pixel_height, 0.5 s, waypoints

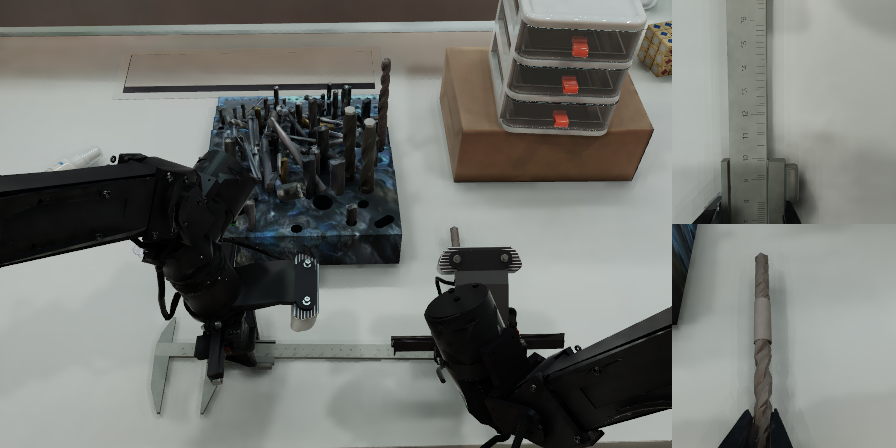R 144 693 482, 2 55 84, 100 -1 -1, 9. L -88 704 445, 30 96 -1, 0 -1 -100, 29. Camera 718, 0 75 66, 100 -1 0

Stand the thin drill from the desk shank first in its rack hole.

R436266085479540547491 L249347014500500500489
